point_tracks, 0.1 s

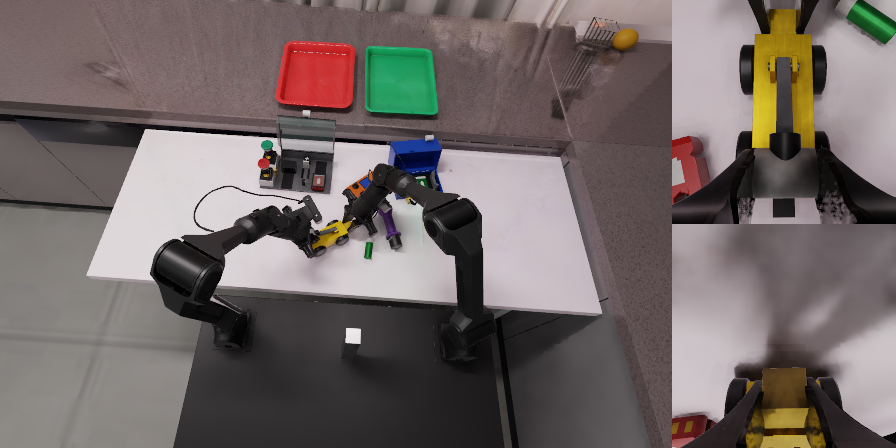R 38 7 1079, -44 59 68, 47 79 -39, 22. L -67 31 1001, 43 17 89, 47 79 -38, 32. Camera 995, 2 -46 -89
0: (368.6, 200.9, 0.997)
1: (345.3, 220.7, 1.087)
2: (352.1, 231.8, 1.071)
10: (288.8, 228.1, 0.894)
11: (316.4, 242.7, 0.991)
12: (308.0, 227.8, 1.011)

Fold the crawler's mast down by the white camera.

0: (368.6, 201.0, 0.998)
1: (343.6, 217.9, 1.091)
2: (353.9, 234.9, 1.066)
10: (289.1, 227.8, 0.896)
11: (317.7, 245.6, 0.989)
12: (306.7, 225.5, 1.016)
